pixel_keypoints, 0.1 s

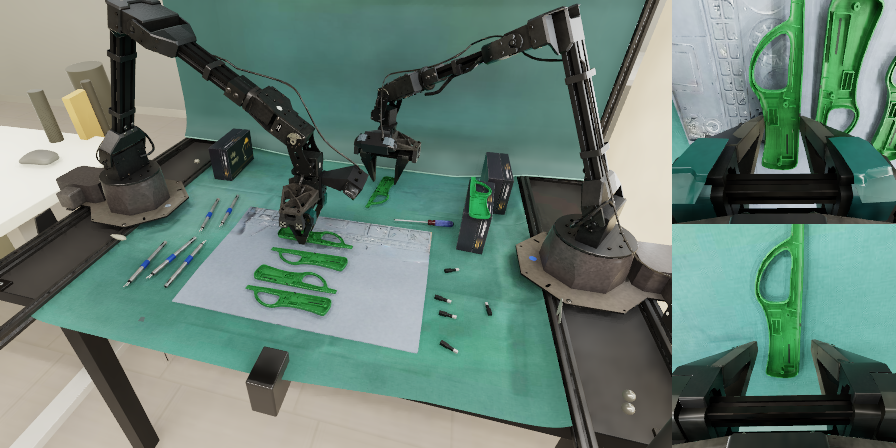R 120 -116 973, 1 82 57, -93 -20 31, 49. L -61 17 792, 1 82 57, -26 55 -80, 31. Camera 493, -1 -82 -57

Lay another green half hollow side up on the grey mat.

R550371508563443507533435509 L467443509467529514473511503
